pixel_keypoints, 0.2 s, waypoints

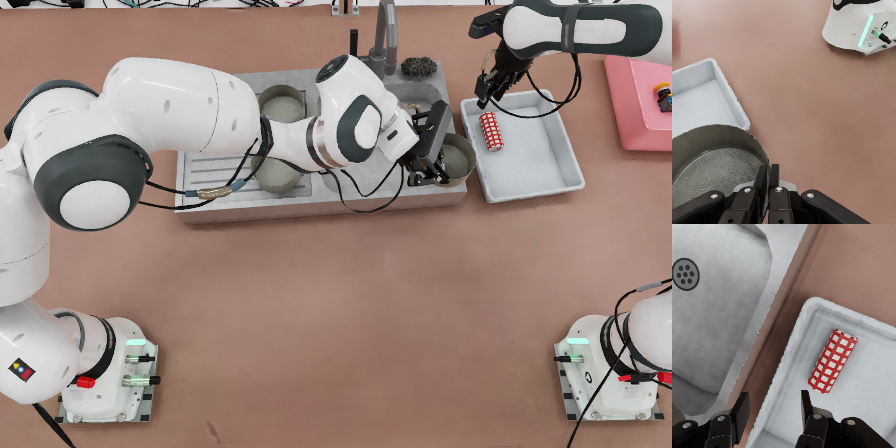R 349 -282 1028, -9 47 88, 84 -44 32, 47. L 225 -97 956, 67 46 58, -37 89 -28, 7. Camera 1037, -1 -36 -93

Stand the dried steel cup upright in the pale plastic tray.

R689279454649342462665323464 L574384500605438501608425499
